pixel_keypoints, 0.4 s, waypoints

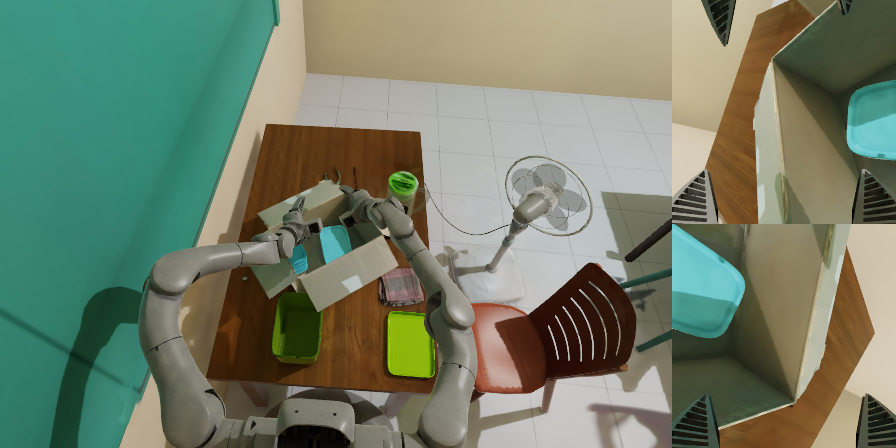R 54 -78 1472, -26 -14 95, -51 -82 -26, 119. L -102 -31 1456, 20 -30 93, 26 93 25, 119. Camera 1420, 1 -57 -82

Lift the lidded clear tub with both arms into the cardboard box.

done
